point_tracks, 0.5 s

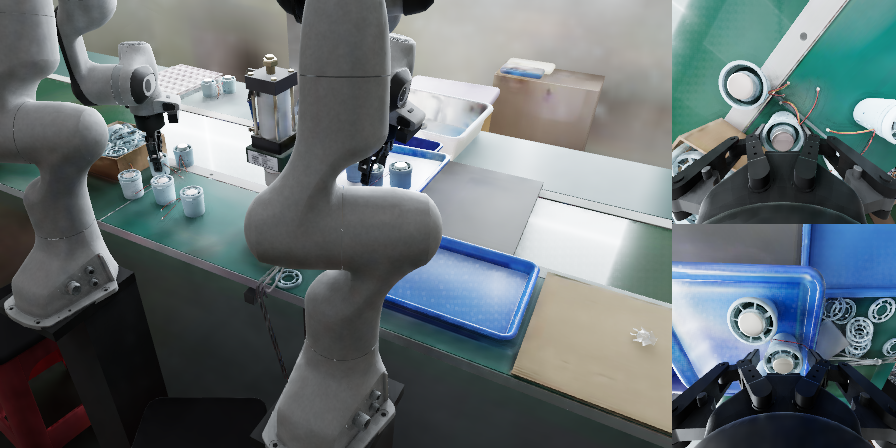R 89 -122 1301, -11 77 63, -49 51 -71, 75. L -499 -174 1527, 0 83 56, 20 55 -81, 51. Camera 744, -1 -82 -57
0: (381.4, 128.7, 1.226)
1: (381.6, 164.4, 1.334)
2: (364.2, 181.8, 1.267)
10: (150.2, 122.2, 1.460)
11: (157.7, 167.9, 1.499)
12: (159.5, 156.3, 1.556)

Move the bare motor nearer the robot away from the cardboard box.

0: (373.9, 113.6, 1.165)
1: (375.4, 153.7, 1.270)
2: (357.3, 169.7, 1.207)
10: (149.1, 116.7, 1.449)
11: (157.1, 159.5, 1.505)
12: (157.9, 154.5, 1.530)
